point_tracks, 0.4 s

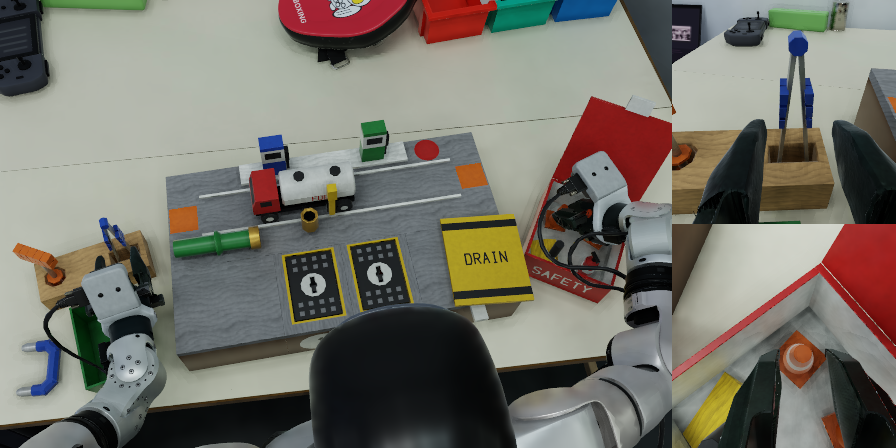R 333 -18 922, -31 -14 94, 88 -41 23, 26. L -284 45 828, -34 -76 56, 94 -30 16, 36. Camera 849, 0 -47 -88
0: (627.4, 223.4, 0.809)
1: (553.4, 218.3, 0.917)
2: (578.6, 205.4, 0.927)
10: (132.1, 338.1, 0.761)
11: (138.6, 252.3, 0.833)
12: (96.1, 265.7, 0.824)

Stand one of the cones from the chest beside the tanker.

0: (622.5, 223.9, 0.814)
1: (550.1, 218.6, 0.922)
2: (574.5, 205.9, 0.932)
10: (132.3, 338.1, 0.761)
11: (139.0, 252.2, 0.833)
12: (96.1, 265.7, 0.824)
